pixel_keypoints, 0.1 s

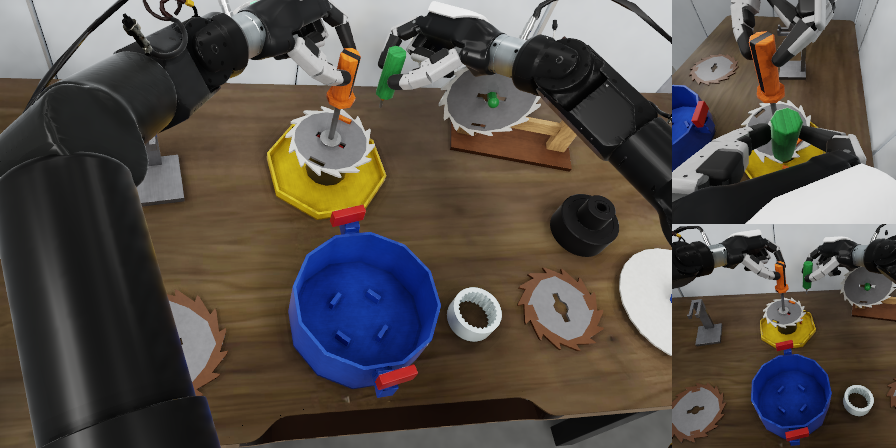R 72 -206 771, -87 45 20, -31 -81 50, 23, tips -5 121 182, -4 162 178, -14 122 115, -33 124 111, -52 127 109. L 14 -196 710, 71 47 52, 24 -86 45, 24, tips 9 122 179, 8 164 176, 17 124 114, 36 124 110, 55 128 108. Camera 724, 14 -52 -84

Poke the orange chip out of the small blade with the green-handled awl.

R634204500555281508550266493t500500500i500500500m500500500 L434166506511254494507271510t500499500i500499500l500500500
